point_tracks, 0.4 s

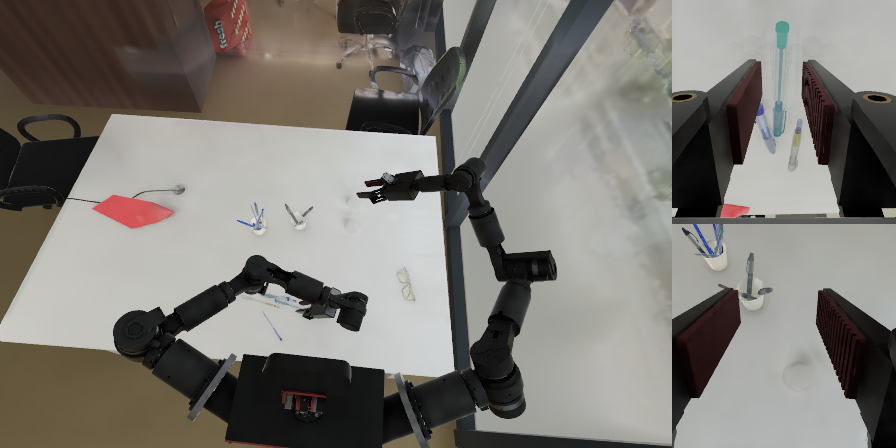R 99 -118 1217, -65 -1 76, 52 -74 43, 47. L -132 318 1349, -56 26 79, -27 84 -47, 25. Camera 1367, 2 -48 -88
0: (391.7, 187.3, 1.126)
1: (360.0, 196.5, 1.202)
2: (369.4, 182.9, 1.231)
10: (317.9, 304.8, 1.255)
11: (299.7, 313.0, 1.338)
12: (303.3, 301.9, 1.359)

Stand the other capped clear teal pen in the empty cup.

0: (392.1, 186.5, 1.125)
1: (360.2, 195.9, 1.201)
2: (369.9, 182.0, 1.231)
10: (318.0, 305.2, 1.259)
11: (299.8, 313.8, 1.342)
12: (303.6, 302.2, 1.364)
